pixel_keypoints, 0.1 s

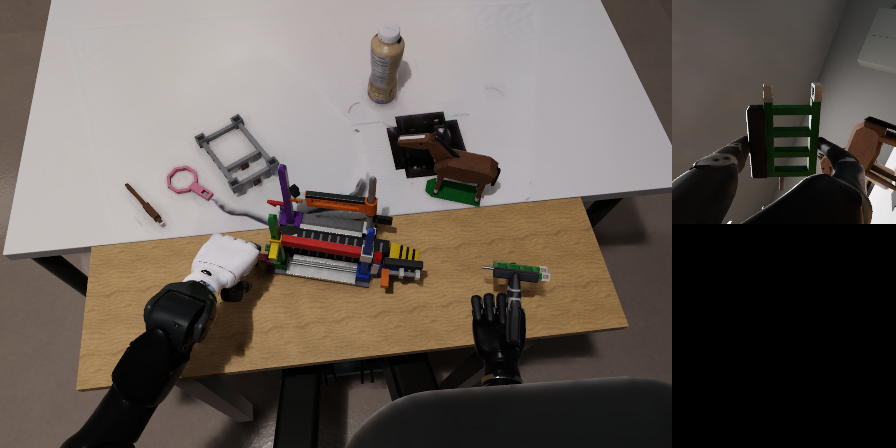R 275 74 787, 5 -98 -18, 28 -16 95, 54, tips -1 81 174, -2 150 179, -14 100 120, -32 100 120, -50 102 118. L -142 86 867, 18 38 91, 24 -91 34, 31, tips -1 98 165, -5 145 174, 7 102 116, 26 106 115, 44 111 111. Camera 872, 0 -45 -90

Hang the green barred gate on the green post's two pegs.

R668681500677575528677568474t500500500i500500500r500500500 L396580476428582480416631481t500501500
